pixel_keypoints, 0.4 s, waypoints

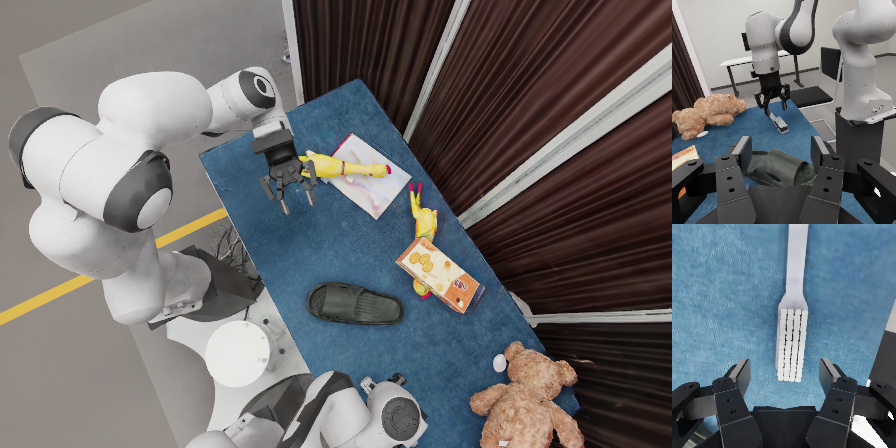R 109 429 994, -1 28 96, -73 66 -20, 60. L -90 -46 934, 33 94 -4, -94 33 6, 52. Camera 1162, 1 -25 -97

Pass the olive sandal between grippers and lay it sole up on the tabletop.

R554669516543652517533697501 L446400500447480500478462500
